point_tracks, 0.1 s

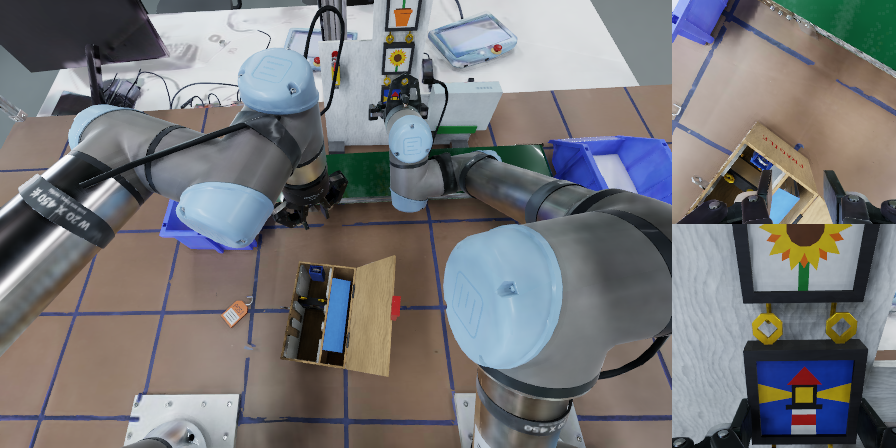R 154 -314 820, 6 -53 84, 100 0 -7, 72. L -40 -12 586, 6 41 91, 86 -48 16, 40. Camera 814, -6 -41 -91
0: (399.4, 116.3, 0.719)
1: (376.6, 106.0, 0.823)
2: (411.7, 105.1, 0.817)
10: (305.2, 184.0, 0.477)
11: (328.5, 209.9, 0.591)
12: (300.8, 225.2, 0.582)

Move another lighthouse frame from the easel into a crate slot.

0: (399.7, 121.6, 0.711)
1: (379.0, 109.1, 0.813)
2: (409.7, 108.3, 0.808)
10: (305.2, 184.1, 0.477)
11: (328.5, 210.0, 0.591)
12: (300.8, 225.2, 0.582)
